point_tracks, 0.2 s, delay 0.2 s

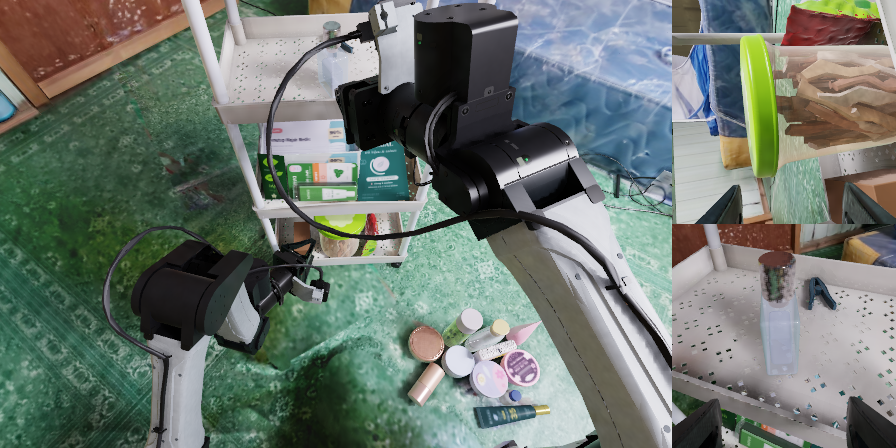R 35 -168 442, -39 -54 75, 91 -36 21, 62. L -60 62 805, 56 -54 63, -11 70 71, 49. Camera 900, -1 -52 -85
0: (417.5, 120.3, 0.352)
1: (333.7, 98.4, 0.433)
2: (392.7, 80.0, 0.450)
10: (274.4, 285.8, 0.730)
11: (308.8, 260.8, 0.829)
12: (310.6, 241.0, 0.780)

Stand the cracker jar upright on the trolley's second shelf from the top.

0: (417.7, 115.5, 0.345)
1: (332.5, 92.6, 0.425)
2: (391.7, 74.1, 0.442)
10: (280.7, 280.0, 0.735)
11: (313.3, 253.2, 0.833)
12: (315.0, 234.1, 0.782)
